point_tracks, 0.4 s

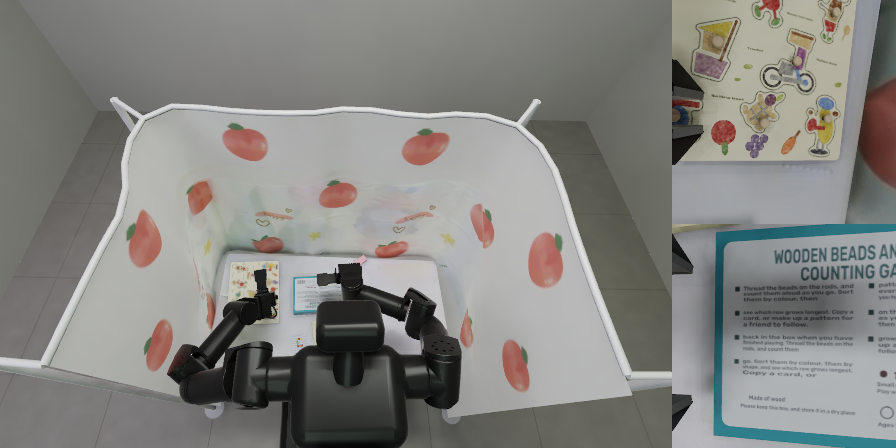R 55 285 1513, 4 50 87, -6 -86 50, 86. L -291 307 1507, -10 4 99, 99 -14 10, 20. Camera 1499, 1 -51 -86
0: (348.7, 280.2, 1.410)
1: (349.9, 302.3, 1.487)
2: (347.9, 278.7, 1.540)
10: (265.3, 300.6, 1.388)
11: (272.9, 294.8, 1.509)
12: (263.5, 296.3, 1.505)

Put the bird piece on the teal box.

0: (348.8, 280.3, 1.410)
1: (350.0, 302.4, 1.487)
2: (348.0, 278.8, 1.540)
10: (266.2, 302.0, 1.398)
11: (273.7, 296.2, 1.519)
12: (264.4, 297.6, 1.515)
